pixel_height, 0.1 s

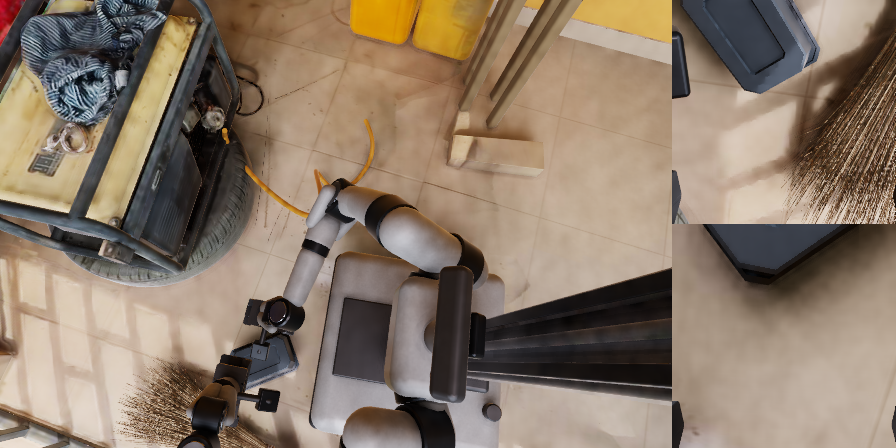R -170 1194 107, -1 100 -1, -97 -1 22, 89. L -228 1020 -59, -4 100 4, -19 4 -98, 89. Camera 1335, 0 95 30, 100 0 0

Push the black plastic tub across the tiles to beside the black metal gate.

done
